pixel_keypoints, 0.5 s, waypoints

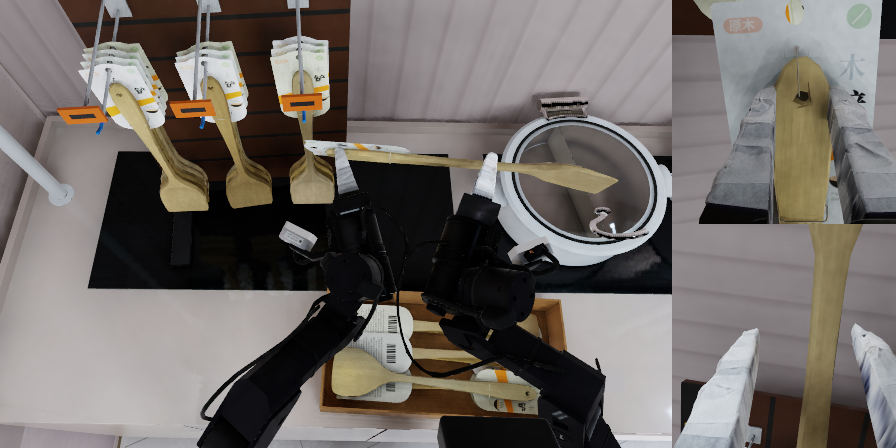R 205 -72 677, 37 -89 26, 8 31 95, 50. L 6 -90 707, -24 -95 18, -8 -17 -98, 26. Camera 1042, 0 -42 -91

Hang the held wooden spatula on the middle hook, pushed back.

R636571472659422465658455471 L514528496487404516487411480
